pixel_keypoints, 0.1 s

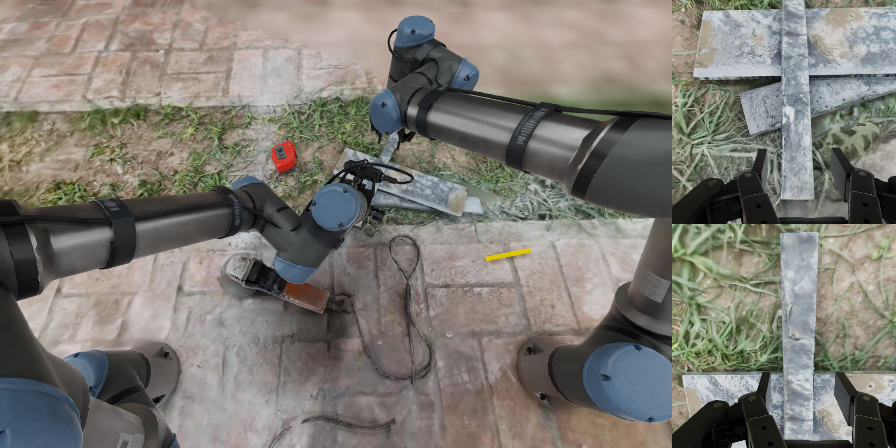R 159 -243 830, 0 47 88, 91 36 -19, 52. L 63 -47 737, 21 -7 98, 92 35 -18, 52. Camera 743, -2 -40 -92

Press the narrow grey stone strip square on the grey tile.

R562322482544368484564378486 L517473481536480485512467483
